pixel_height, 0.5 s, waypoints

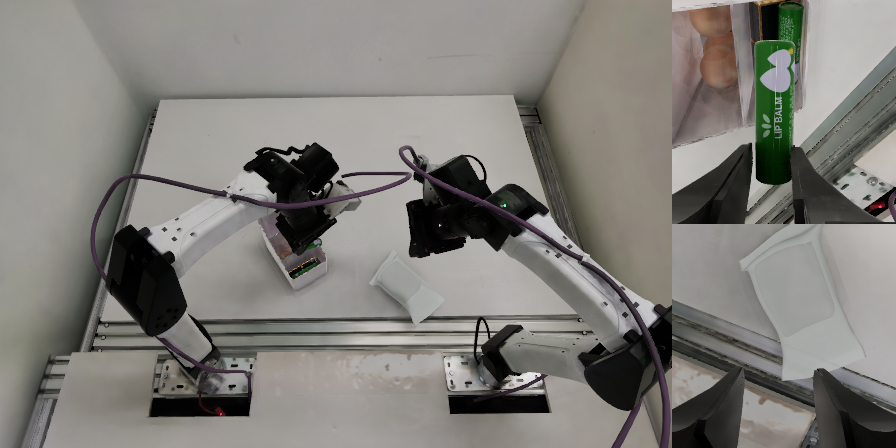R 158 736 375, -32 87 37, 92 20 33, 38. L -83 774 399, 18 98 11, 55 -1 -83, 19. Camera 939, -1 86 50, 100 1 0

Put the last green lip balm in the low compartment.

R421247203500500500501 L301257108499498502481
